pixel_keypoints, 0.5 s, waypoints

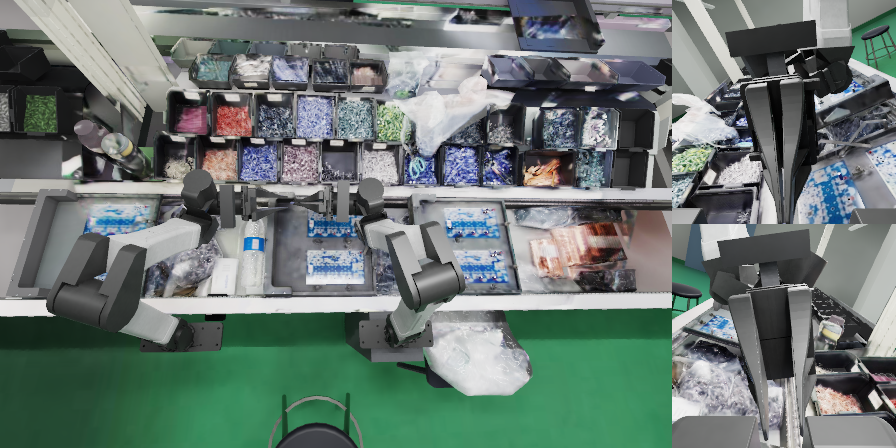R -100 -54 776, -100 -3 -5, 3 -100 -2, 2. L -136 -56 767, 99 0 12, -1 99 14, 25. Camera 956, 6 -31 -95

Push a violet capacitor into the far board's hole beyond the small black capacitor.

R508464498465451524467444529 L400467500448479499447457501
